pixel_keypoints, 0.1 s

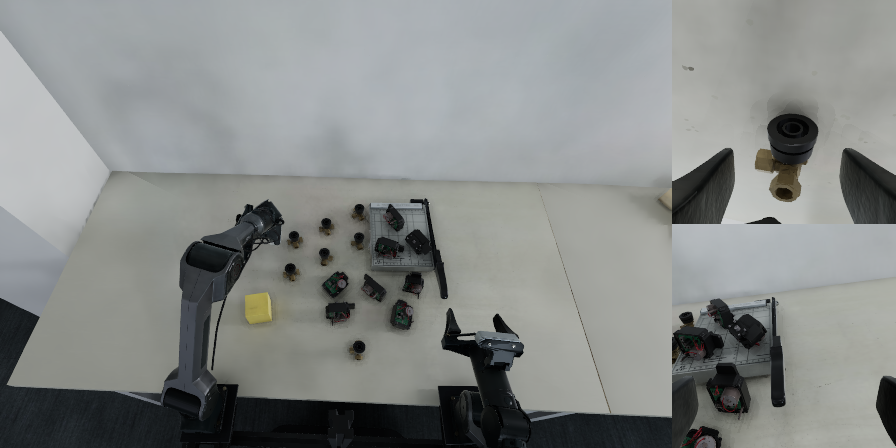R 303 207 803, 4 -65 76, 99 13 7, 99. L -291 44 1077, -56 30 78, -3 93 -38, 58. Camera 937, 0 -54 -84

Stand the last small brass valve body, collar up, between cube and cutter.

R652717500611635500663645500 L418508509401546508405505511
